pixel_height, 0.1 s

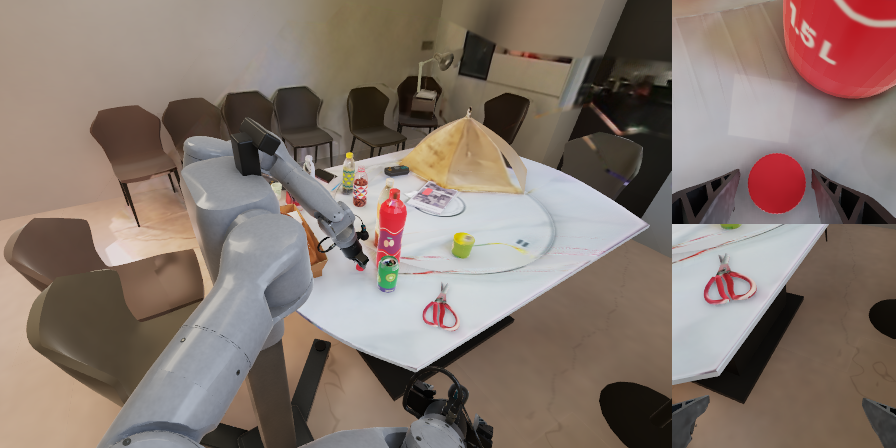R 224 626 318, 47 60 65, 80 3 -60, 82. L 86 779 876, 33 91 23, 57 0 -82, 39. Camera 795, 0 57 82, 100 0 0

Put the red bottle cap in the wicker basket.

L359265016500500500488
